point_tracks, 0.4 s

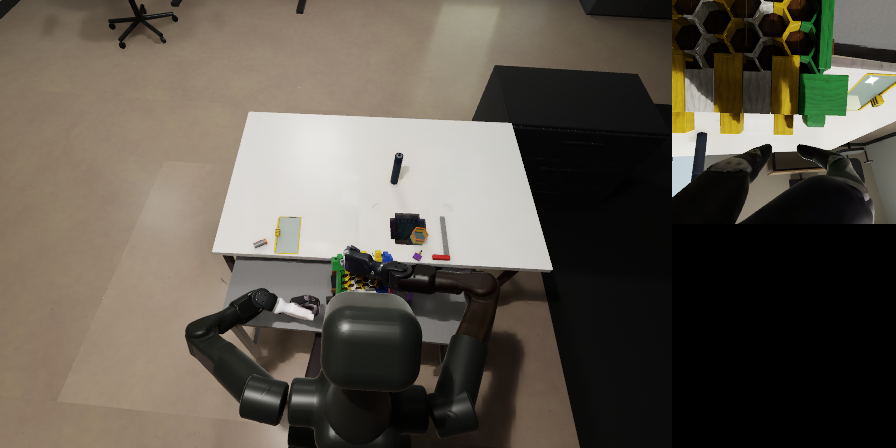R 51 108 1251, -18 -25 95, -98 9 -16, 22, tips -10 88 172, -11 130 186, -17 88 124, -37 96 123, -56 103 119. L -63 276 1324, 73 -45 51, 54 84 -2, 0, tips -10 106 162, -12 139 166, 6 108 114, 22 106 114, 43 109 112. Camera 1281, 1 -53 -85
0: (359.2, 268.5, 1.137)
1: (356.8, 255.0, 1.254)
2: (344.8, 256.2, 1.247)
3: (-0.010, 0.088, 0.172)
4: (-0.011, 0.130, 0.186)
5: (-0.017, 0.088, 0.124)
6: (-0.037, 0.096, 0.123)
7: (-0.056, 0.103, 0.119)
10: (292.3, 319.6, 1.262)
11: (320.1, 302.5, 1.323)
12: (317.1, 297.9, 1.324)
13: (-0.010, 0.106, 0.162)
14: (-0.012, 0.139, 0.166)
15: (0.006, 0.108, 0.114)
16: (0.022, 0.106, 0.114)
17: (0.043, 0.109, 0.112)

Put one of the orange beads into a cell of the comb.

0: (368.4, 266.3, 1.109)
1: (363.3, 258.4, 1.230)
2: (351.6, 257.0, 1.221)
10: (292.4, 319.6, 1.262)
11: (320.1, 302.6, 1.323)
12: (317.2, 297.9, 1.324)
14: (-0.012, 0.138, 0.165)
